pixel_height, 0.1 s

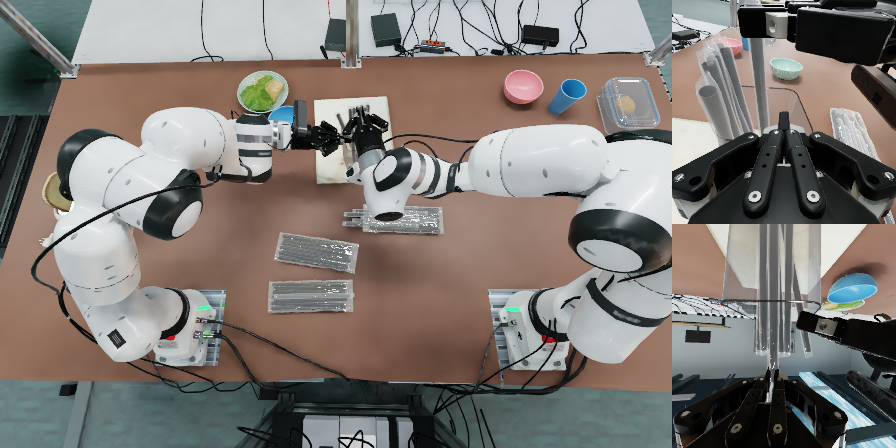R 44 780 598, -17 15 97, -98 3 -18, 9. L 9 861 557, 98 21 5, 8 -17 -98, 0. Camera 1051, -3 95 31, 100 3 0

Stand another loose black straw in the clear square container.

R357115251501500502491 L347143175498501502501
